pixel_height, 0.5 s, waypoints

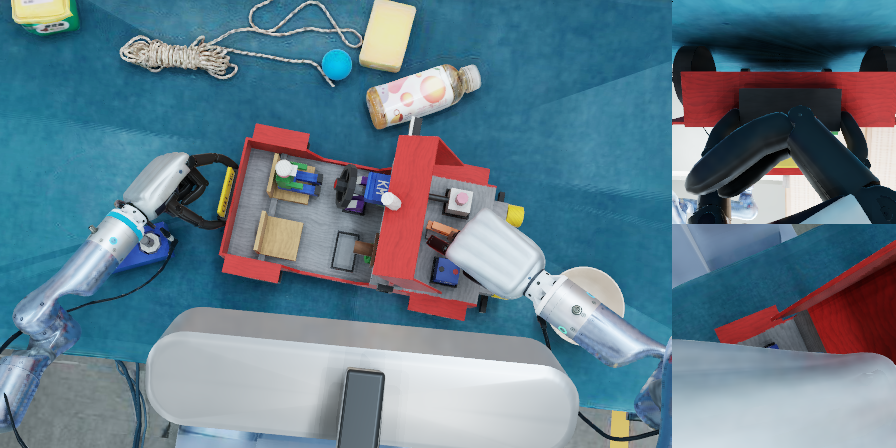R 163 950 114, -44 87 -22, -78 -25 58, 40, tips -33 97 116, -52 127 135, -53 87 95, -55 85 65, -70 83 53. L -169 1039 219, 95 26 -19, 20 0 98, 80, tips 28 85 133, 44 150 141, 38 76 82, 48 74 63, 62 70 51. Camera 1112, 0 99 17, 100 0 0

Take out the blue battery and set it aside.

R458270151506458492507i500500500 L223197072500500499454t500500500i500499500
